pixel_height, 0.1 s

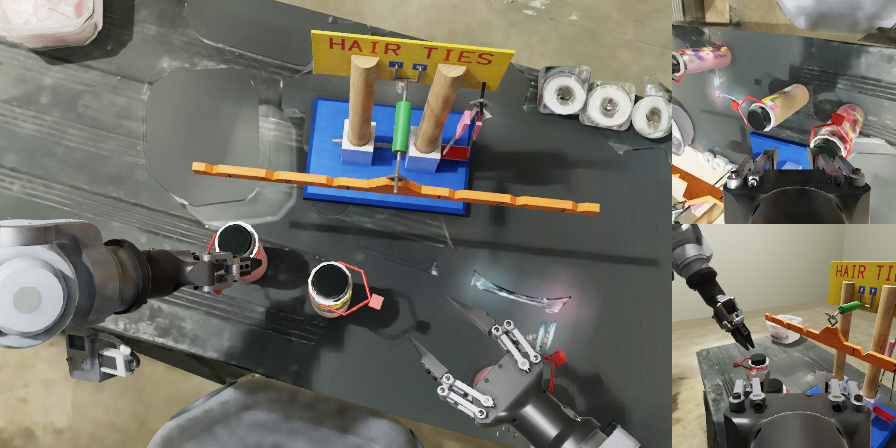R 104 865 90, -67 29 69, 72 1 69, 58. L -107 922 164, 54 81 23, -84 52 15, 37. Camera 1134, 0 98 22, 100 0 0

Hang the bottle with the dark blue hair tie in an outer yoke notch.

R435322269500500500501 L237268214500508515501
